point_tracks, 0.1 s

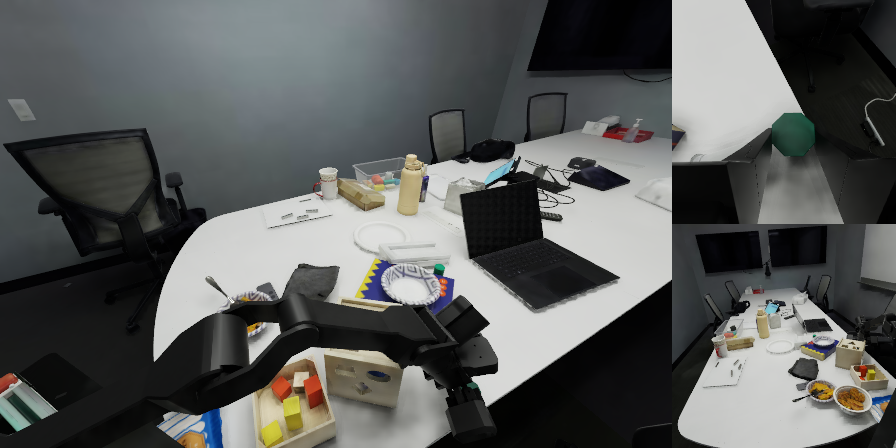R 251 315 483, 62 66 43, 1 54 -84, 33. Camera 567, -3 -85 -52
0: (438.9, 361.8, 0.432)
1: (460.7, 373.7, 0.506)
2: (473.0, 403.5, 0.461)

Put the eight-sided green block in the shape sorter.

0: (438.8, 361.9, 0.432)
1: (461.6, 376.5, 0.501)
2: (471.6, 400.5, 0.466)
